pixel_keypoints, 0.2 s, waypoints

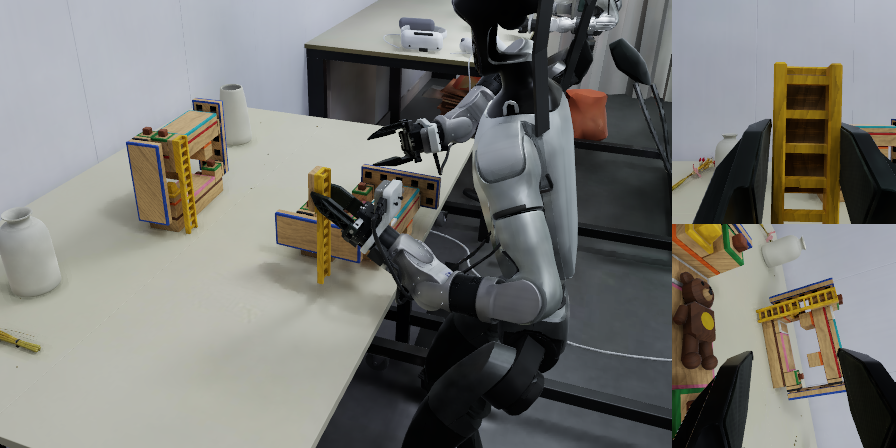R 74 -135 1225, -92 29 -25, -24 -95 -22, 43. L -20 -50 988, -79 -61 6, 41 -45 80, 31. Camera 638, 0 -87 -49

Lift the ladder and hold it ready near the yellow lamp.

R596367500543418500536365500 L552526503492449492486457518
